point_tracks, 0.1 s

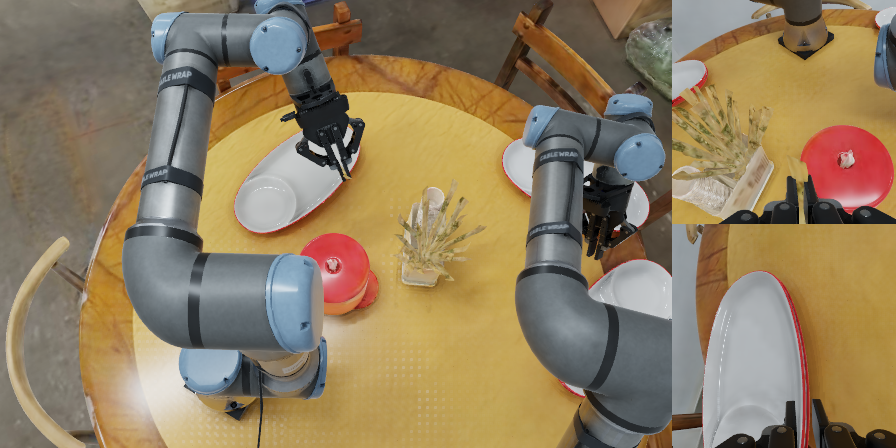R 530 57 1235, 2 86 51, -61 -39 69, 14. L 15 -92 1089, 35 83 44, -92 38 1, 7. Camera 1316, 0 -36 -93
0: (607.5, 200.1, 1.175)
1: (603.0, 255.5, 1.223)
2: (587.7, 248.4, 1.247)
10: (320.8, 112.5, 1.037)
11: (337.5, 176.0, 1.090)
12: (351.6, 170.2, 1.089)

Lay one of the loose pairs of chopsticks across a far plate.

0: (607.5, 200.1, 1.175)
1: (603.0, 255.5, 1.223)
2: (587.8, 248.4, 1.247)
10: (329.7, 125.9, 1.070)
11: (338.6, 174.2, 1.160)
12: (347.6, 169.4, 1.163)
